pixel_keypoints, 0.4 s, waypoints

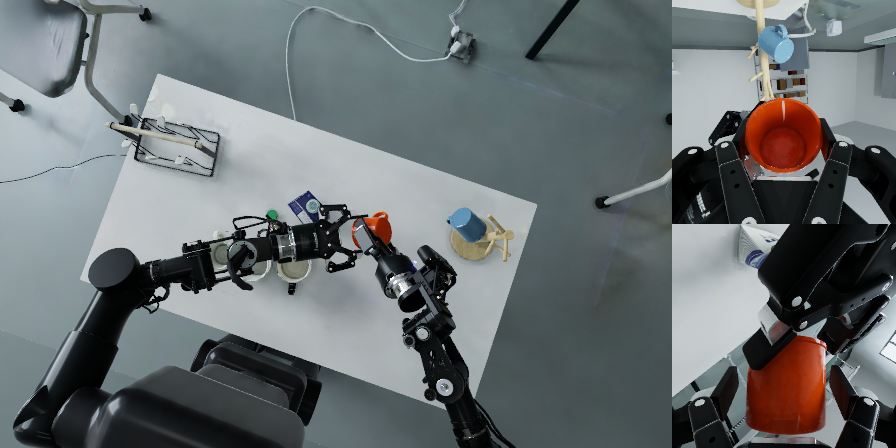R 75 13 940, -30 -62 72, -63 -44 -64, 84. L 66 19 947, 96 -14 23, -14 -99 -1, 68. Camera 1208, 0 -6 -100

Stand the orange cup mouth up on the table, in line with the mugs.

R578597437572550448536520451 L476525500528489500533537500
